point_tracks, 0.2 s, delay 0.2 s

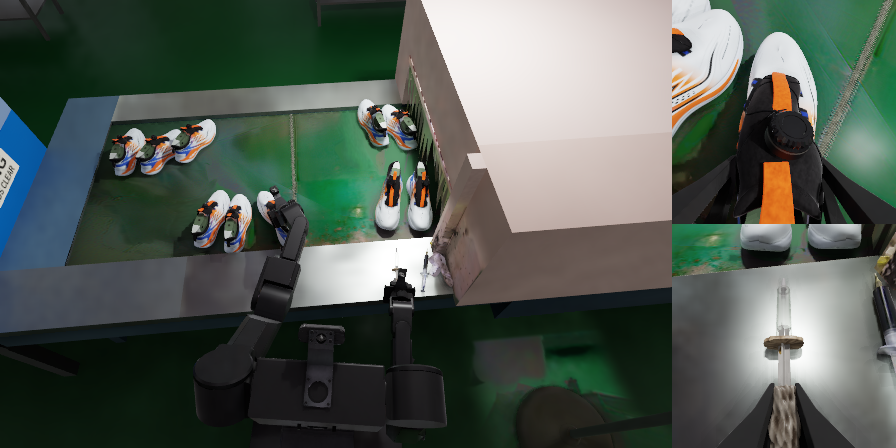R 215 203 1365, 7 -39 92, 100 7 -4, 15. L -208 -39 1449, -35 -3 93, 84 -46 30, 60. Camera 1274, 0 -54 -84
0: (400.0, 301.3, 1.255)
1: (392.2, 281.3, 1.366)
2: (402.2, 282.0, 1.364)
10: (287.9, 213.9, 1.337)
11: (289.5, 208.8, 1.461)
12: (270.7, 218.4, 1.437)

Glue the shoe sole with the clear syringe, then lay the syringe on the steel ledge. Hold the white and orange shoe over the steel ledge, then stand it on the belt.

0: (403.4, 296.8, 1.219)
1: (393.9, 277.3, 1.329)
2: (399.8, 277.1, 1.330)
10: (291.8, 201.0, 1.288)
11: (289.0, 198.3, 1.406)
12: (279.2, 202.8, 1.395)
